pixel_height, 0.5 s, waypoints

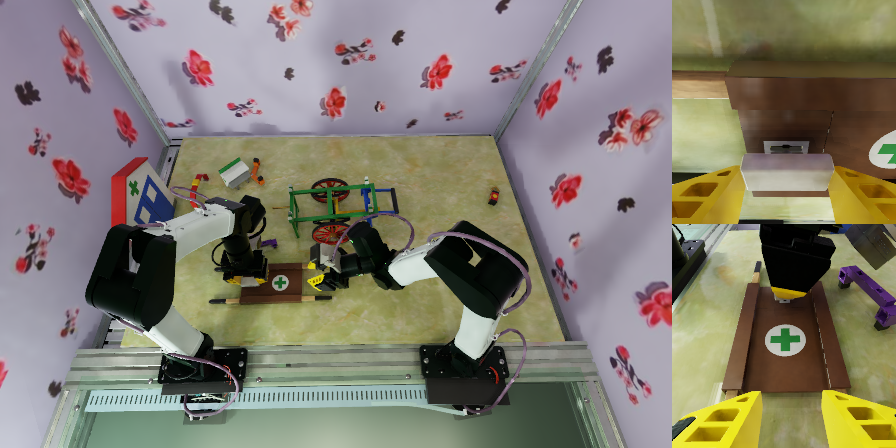R -61 790 314, -90 43 -3, -3 0 100, 35. L -226 809 305, 1 97 -24, 100 0 4, 47. Camera 847, 0 86 50, 100 0 0

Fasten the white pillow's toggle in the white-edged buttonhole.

R313274057500500500501 L250281030499500500456
